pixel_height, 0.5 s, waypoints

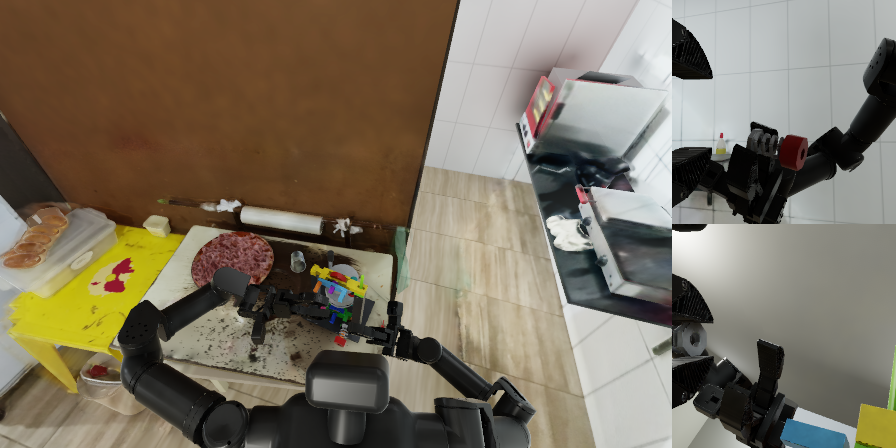R 50 901 423, -80 -60 -3, -56 72 40, 28. L -15 872 468, 99 -6 -13, 5 100 -3, 57. Camera 1207, 1 73 68, 100 -2 0

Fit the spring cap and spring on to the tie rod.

R356321323485493513472 L326317323485495485501
